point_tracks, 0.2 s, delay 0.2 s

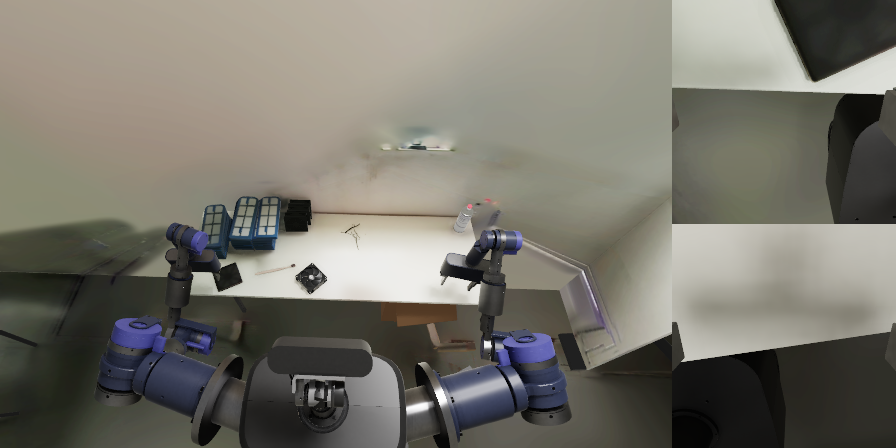R 439 222 1342, -3 57 82, 97 20 -10, 90. L -480 193 1338, -2 55 84, 100 3 0, 89. Camera 1322, -1 -56 -83
0: (466.3, 269.3, 1.243)
1: (440.8, 281.4, 1.347)
2: (471.0, 287.9, 1.336)
10: (194.6, 261.7, 1.238)
11: (219.6, 277.2, 1.338)
12: (189.7, 276.4, 1.338)

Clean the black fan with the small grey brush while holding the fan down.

0: (445.5, 262.7, 1.270)
1: (420.0, 270.9, 1.377)
2: (447.5, 283.6, 1.362)
10: (194.7, 261.7, 1.238)
11: (219.7, 277.3, 1.339)
12: (189.7, 276.4, 1.338)
